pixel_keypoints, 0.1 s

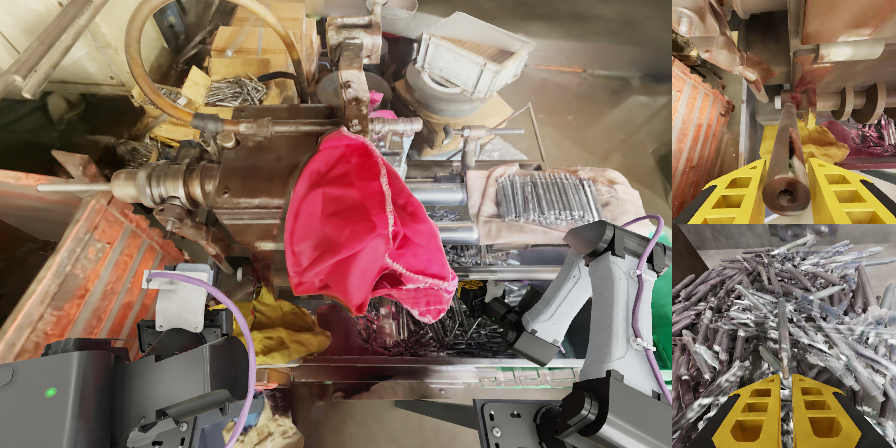R 339 162 822, -44 -42 79, 89 -27 35, 4. L -185 127 452, -2 -24 97, 100 5 3, 26. Camera 539, -1 -48 -88

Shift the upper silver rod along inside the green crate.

R663639497622597501627593498 L333713500381629500368628501
